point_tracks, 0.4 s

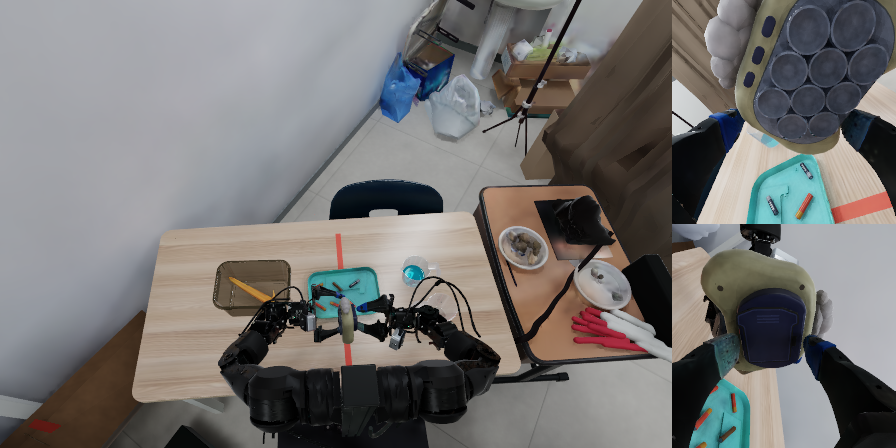R 60 258 1052, -99 -5 -12, 10 -87 -49, 52. L 22 251 1084, 100 -4 -4, 4 100 6, 81. Camera 1244, 0 -53 -85
0: (400.1, 318.8, 1.066)
1: (356.1, 327.4, 1.070)
2: (359.5, 307.8, 1.035)
10: (301.8, 313.8, 1.089)
11: (344.6, 329.8, 1.087)
12: (343.0, 295.0, 1.081)

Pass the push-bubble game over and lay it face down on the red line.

0: (399.6, 318.8, 1.066)
1: (355.4, 329.2, 1.072)
2: (359.2, 306.3, 1.031)
10: (302.1, 313.7, 1.089)
11: (344.6, 322.9, 1.086)
12: (343.7, 302.1, 1.082)
